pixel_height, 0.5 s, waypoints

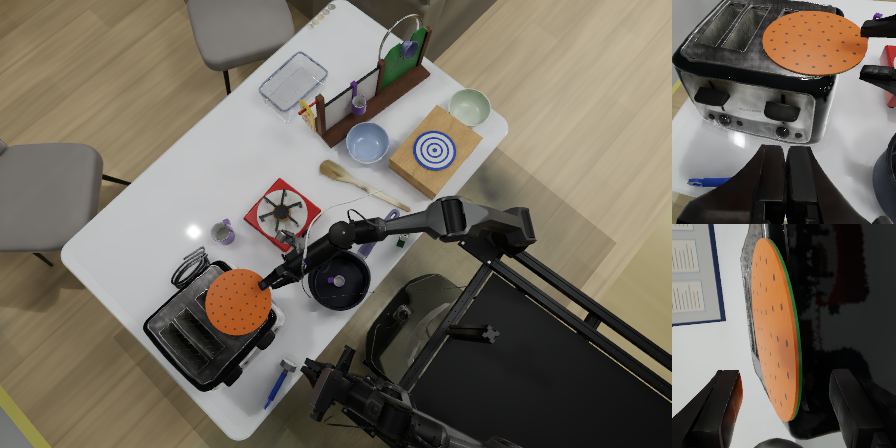R -160 978 98, -81 28 -51, 24 96 14, 49. L -58 919 -90, -76 54 37, 48 8 87, 0. Camera 1154, 0 97 25, 100 0 0

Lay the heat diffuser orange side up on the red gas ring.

R265284177501504501499 L309367235500500500500
